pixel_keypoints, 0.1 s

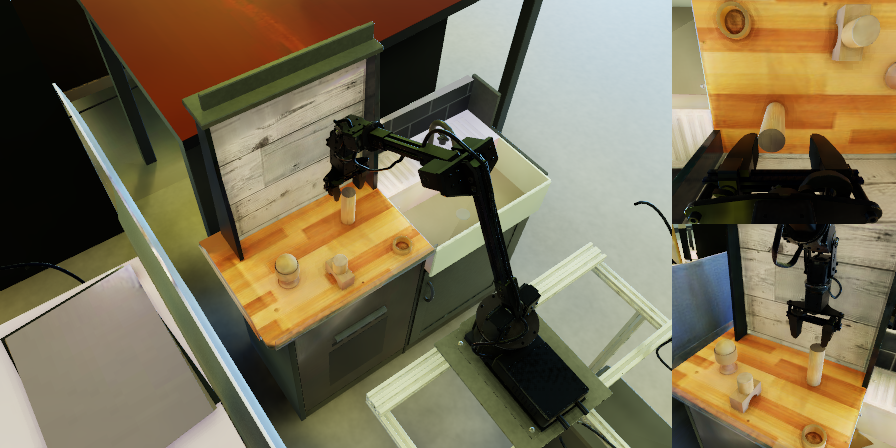R 19 -71 1133, 0 60 80, -82 46 -34, 49. Camera 990, 0 -60 -80

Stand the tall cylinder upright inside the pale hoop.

R512378509527431508496456507
